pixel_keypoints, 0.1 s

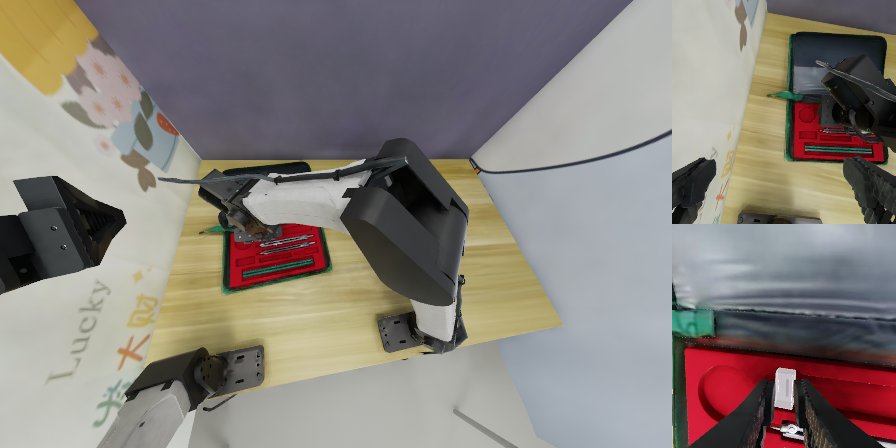R -212 25 520, -33 25 91, 93 -11 36, 12. L -269 5 178, -24 -16 96, 96 -20 20, 81. Camera 518, 9 -47 -88

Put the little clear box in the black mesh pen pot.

R424497509421516510430513504 L051610499282493500149526500
